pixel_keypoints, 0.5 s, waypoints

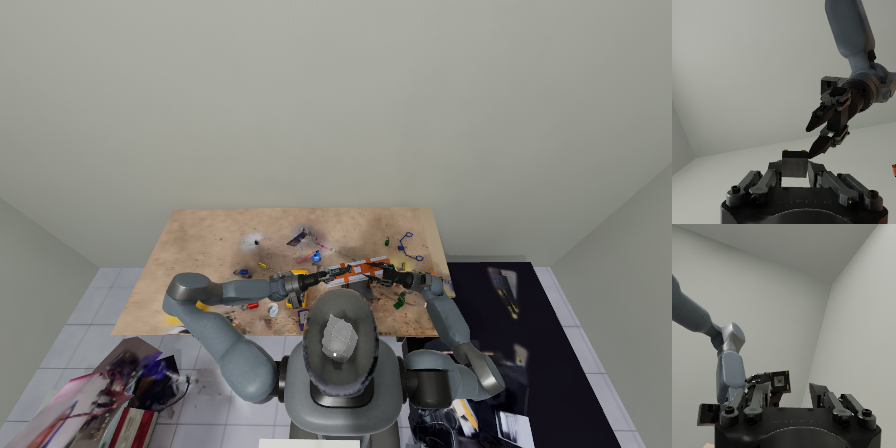R 115 175 1061, -93 -27 -24, 17 -91 37, 42. L 42 175 1054, 94 -31 -17, 27 33 91, 28. Camera 1254, -3 -62 -78

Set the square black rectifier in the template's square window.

R557578501529577502531558498 L486583500513564483511562508
